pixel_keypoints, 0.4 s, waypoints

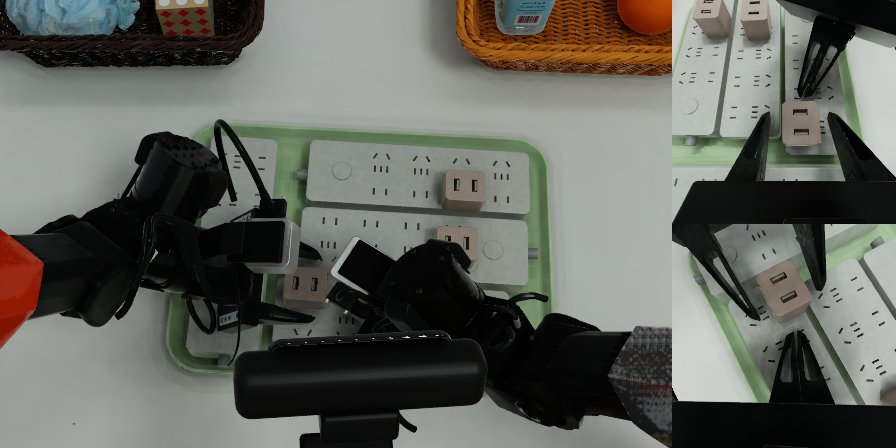R 15 78 832, -62 -13 77, 53 -79 30, 0. L -31 60 828, 81 24 53, -6 94 -33, 56. Camera 852, 1 -35 -94

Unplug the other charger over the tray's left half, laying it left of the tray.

R608679520522659525532633525 L357556507468622515471572498
